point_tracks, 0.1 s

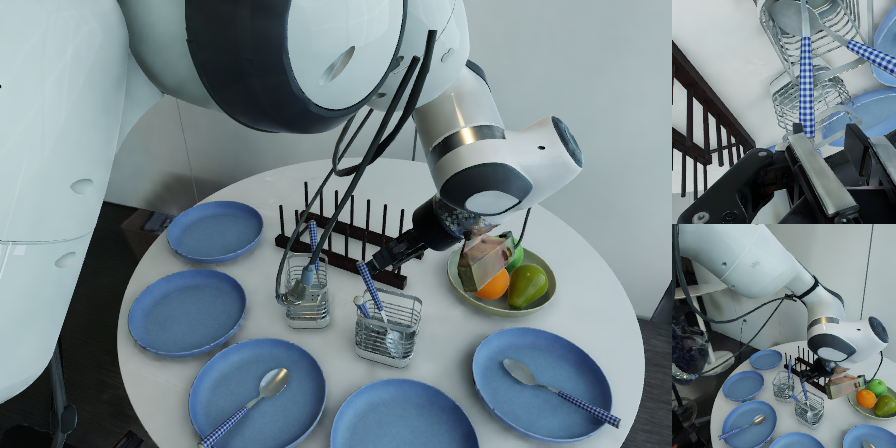R 74 62 812, -56 47 68, -64 28 -72, 36. Camera 710, 0 -80 -60
0: (432.5, 228.0, 0.731)
1: (390.8, 256.7, 0.833)
2: (371.1, 268.0, 0.792)

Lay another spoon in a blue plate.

0: (437.0, 228.1, 0.735)
1: (395.0, 255.6, 0.837)
2: (375.6, 267.1, 0.798)
